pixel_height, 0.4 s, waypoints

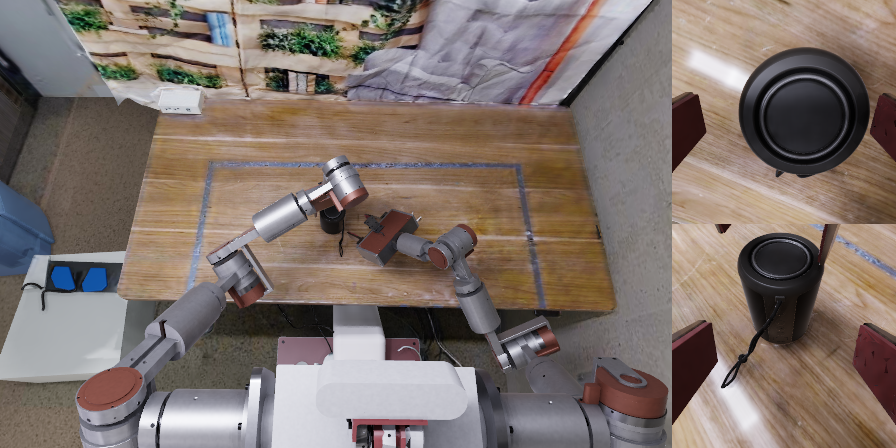R 75 1123 471, -57 64 51, 67 -1 75, 67. L -15 1130 537, -6 99 13, 91 0 42, 84. Camera 1254, 0 92 39, 100 0 0

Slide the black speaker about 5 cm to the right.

R357227112500500500433 L333208114500500500500
